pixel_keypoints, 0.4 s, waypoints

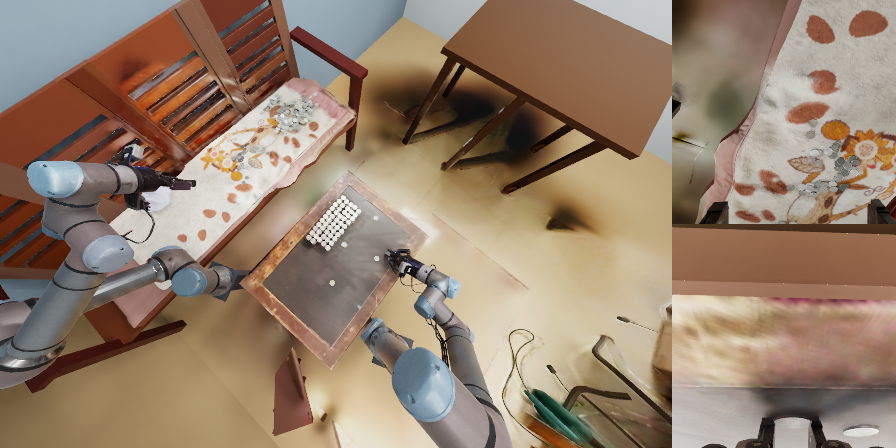R 263 149 965, -64 -35 69, -63 75 -20, 24. L -552 -163 700, 16 -23 96, -94 -32 8, 88. Camera 989, 0 -25 -97

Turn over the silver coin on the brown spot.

R575562485555540484552547487
